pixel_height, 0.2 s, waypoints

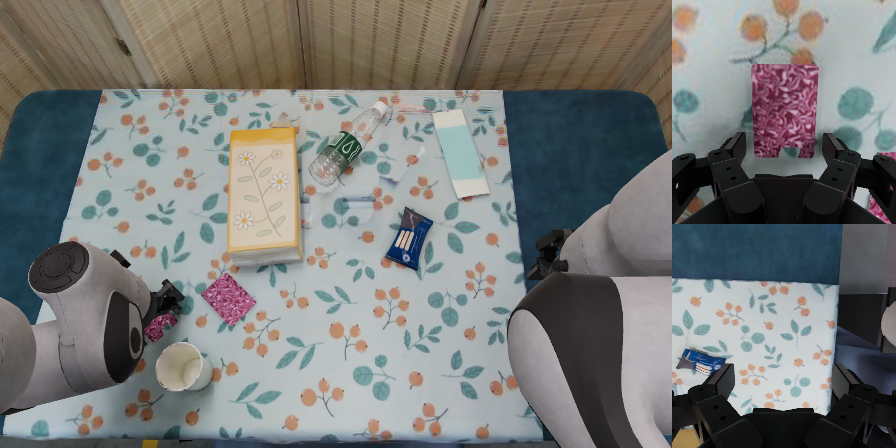R 240 568 131, 0 100 -2, -1 -2 -100, 85. L -331 854 178, 0 100 0, 69 0 73, 69. Camera 870, -1 92 40, 100 1 0

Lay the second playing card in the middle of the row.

L179310061499500501510
